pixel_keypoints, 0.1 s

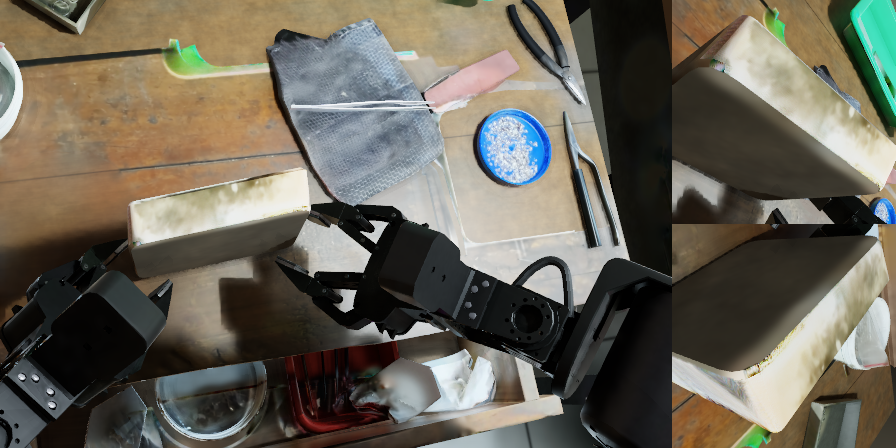R -28 16 695, -83 -30 48, 41 -90 15, 41. L -163 42 649, 29 -47 84, 66 73 18, 40. Camera 730, 27 -21 -94

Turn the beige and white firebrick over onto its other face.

R591565445447570445472479458 L227668449348599458300522472
